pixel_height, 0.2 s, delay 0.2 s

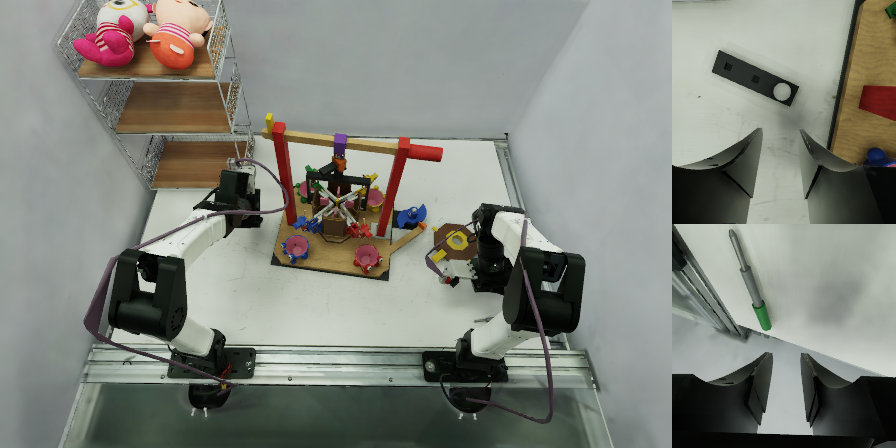R 456 885 339, 27 90 -33, 0 34 94, 29. L -218 870 530, 1 78 63, 100 -1 -1, 38. Camera 953, 2 86 51, 100 -3 0

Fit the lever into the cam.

R508302057481494502499 L249218082500500500500
